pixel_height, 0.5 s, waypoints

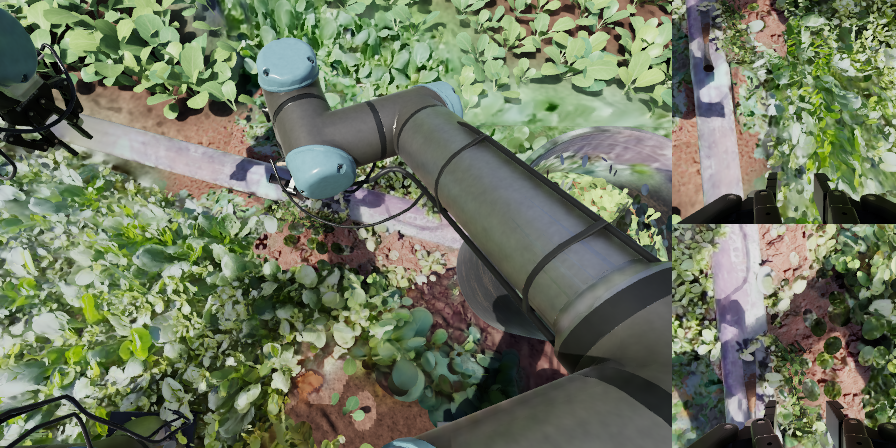R -67 651 344, 0 100 -1, -38 -1 -93, 44. L -471 539 375, 16 99 -7, -45 0 -89, 34. Camera 1135, -2 93 37, 100 2 0

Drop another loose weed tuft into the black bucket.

R289206353500491500499 L076141595500500500499
